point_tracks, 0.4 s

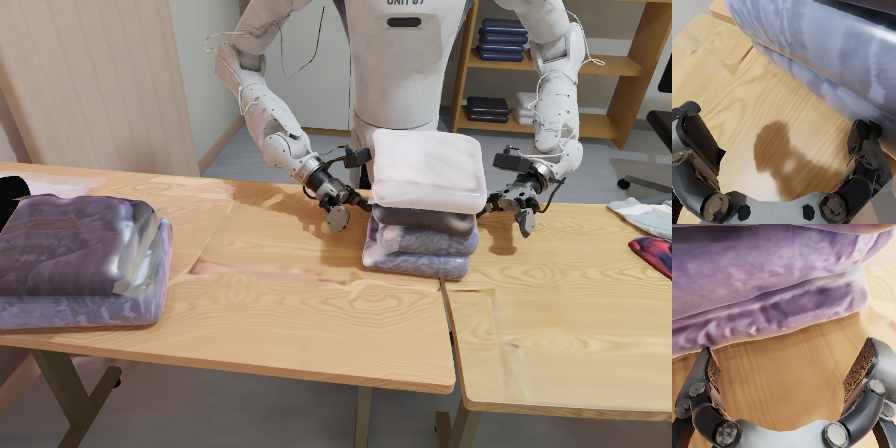R 55 -10 1040, 71 68 -17, -49 31 -81, 120. L 341 2 1007, -69 66 -29, -57 -24 79, 118. Camera 622, 1 -82 -57
0: (322.7, 184.1, 1.060)
1: (373.9, 210.6, 1.097)
2: (345.9, 229.8, 0.983)
10: (524.2, 189.5, 1.043)
11: (467.7, 217.6, 1.062)
12: (520.8, 233.1, 0.953)

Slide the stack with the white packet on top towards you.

0: (352.2, 184.3, 1.045)
1: (404.1, 208.0, 1.084)
2: (382.1, 228.4, 0.968)
10: (544.6, 186.6, 1.054)
11: (488.3, 214.4, 1.069)
12: (545.7, 229.7, 0.962)
